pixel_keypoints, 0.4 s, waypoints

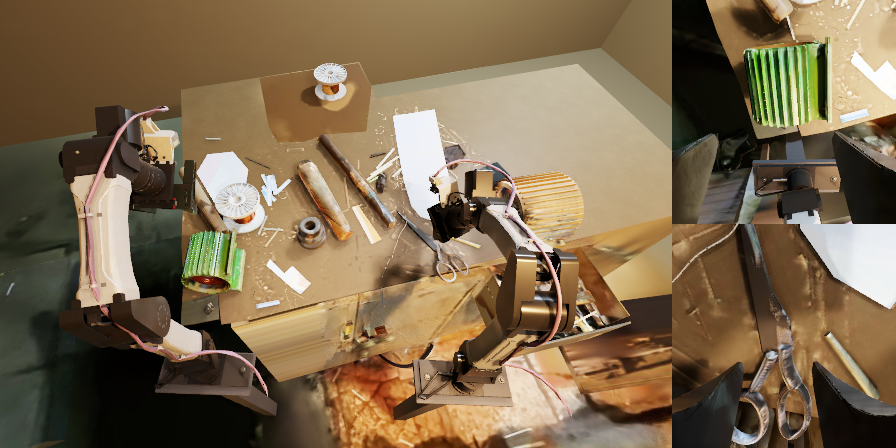R 300 21 974, -25 7 97, 88 -41 25, 52. L -352 -37 749, 2 10 99, 100 2 -2, 87. Camera 1064, 0 -54 -84

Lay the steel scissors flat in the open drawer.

R626532554594540550611526546 L307460500363475500315474500
